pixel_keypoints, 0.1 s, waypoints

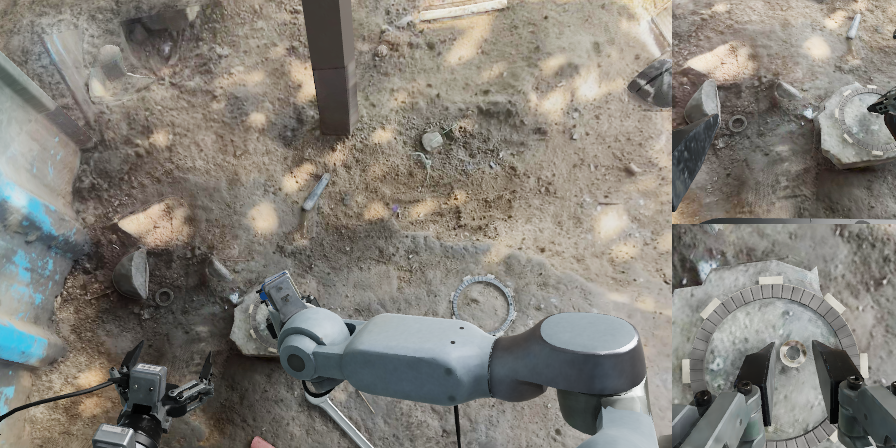R -89 149 1171, -20 -4 98, 86 -48 15, 25. L -237 183 982, 12 -58 81, 99 14 -4, 101. Camera 1222, 0 -30 -96

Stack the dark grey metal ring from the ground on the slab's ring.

R478640478455632480480611480
